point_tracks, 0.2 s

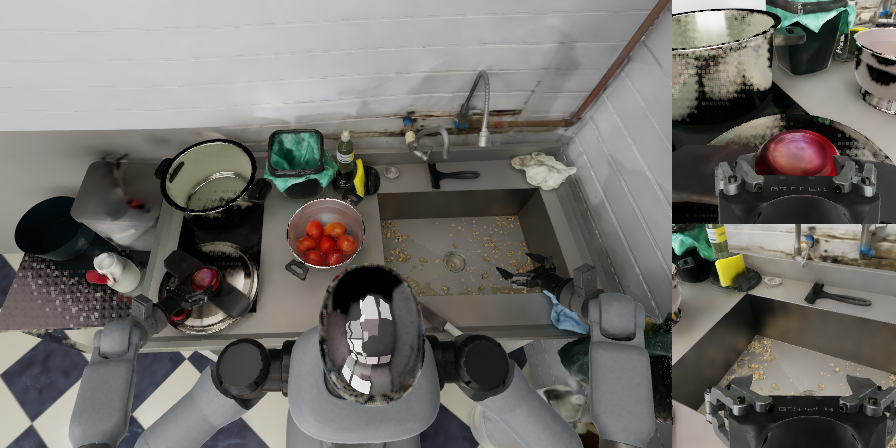R 492 102 1063, -35 -33 88, 90 -36 23, 102. L -392 160 1130, 41 -42 81, 88 40 -24, 79. Camera 1150, -1 -49 -87
0: (546.5, 279.5, 0.958)
1: (493.2, 268.4, 1.049)
2: (527.7, 251.9, 1.077)
10: (174.6, 300.8, 1.033)
11: (218.3, 284.5, 1.118)
12: (191.9, 270.2, 1.142)

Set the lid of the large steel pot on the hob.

10: (176.3, 302.0, 1.041)
11: (213.9, 282.7, 1.131)
12: (198.7, 274.4, 1.145)
